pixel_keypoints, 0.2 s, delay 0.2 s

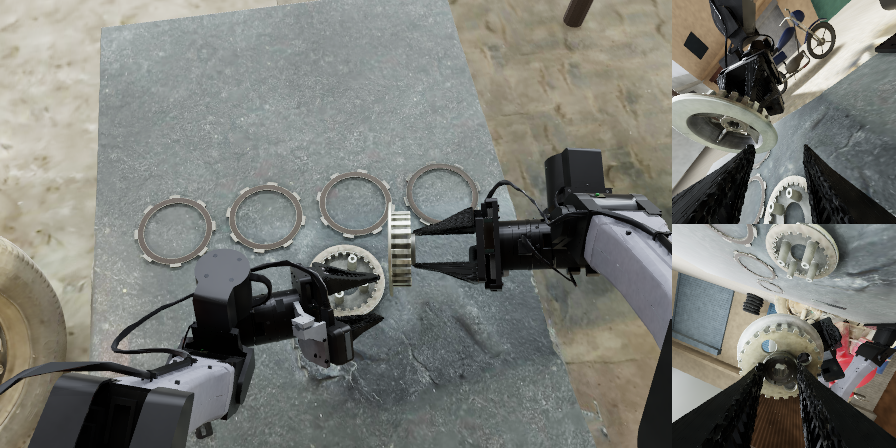R 103 30 713, -96 5 26, 1 99 -16, 37. L 42 90 726, 96 -15 22, 10 96 24, 50. Camera 808, 0 -45 -89

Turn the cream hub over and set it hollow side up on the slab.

R691531500585511498587564502 L449621504549641501546555497
